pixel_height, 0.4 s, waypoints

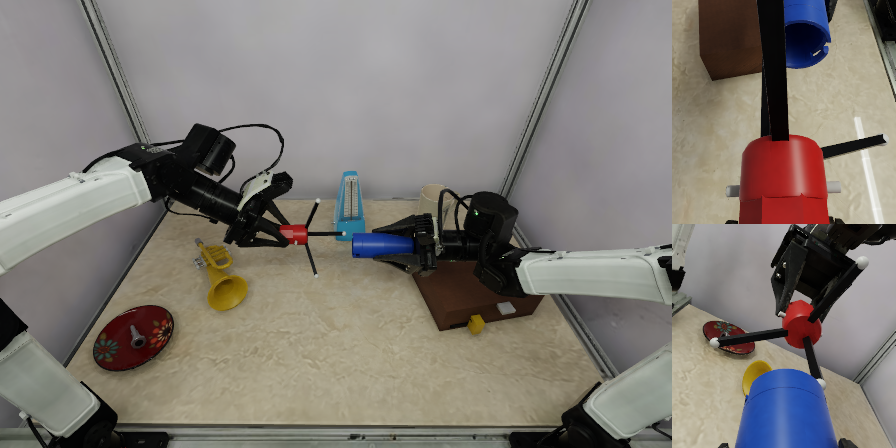R 81 403 425, -100 0 2, 1 -50 87, 47. L -97 390 441, 82 58 0, -1 0 -100, 34. Camera 659, 0 64 77, 100 0 0

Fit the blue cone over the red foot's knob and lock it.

R379237259497497499455 L282234269499501500466
